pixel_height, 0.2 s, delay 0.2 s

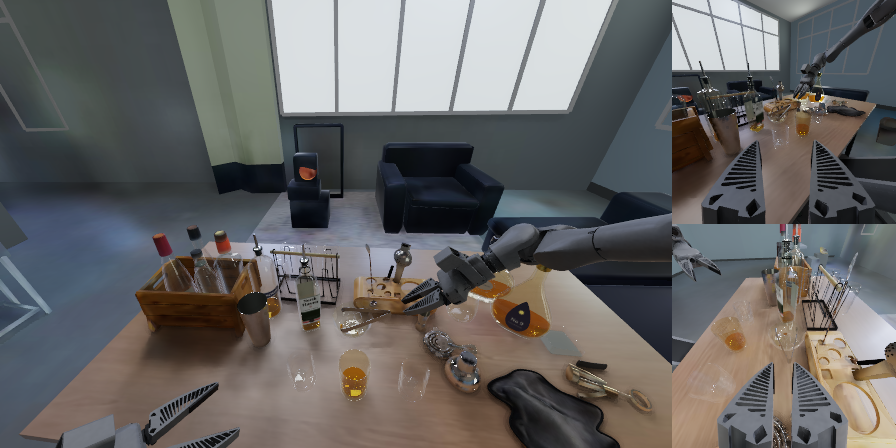R 203 566 505, -72 69 7, 11 2 99, 32. L -221 527 225, 70 34 63, 67 0 -74, 91. Base. Camera 696, -1 50 87, 100 1 0

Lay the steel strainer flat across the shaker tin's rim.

R428313121497505481502 L221411169500500500501 B500500500
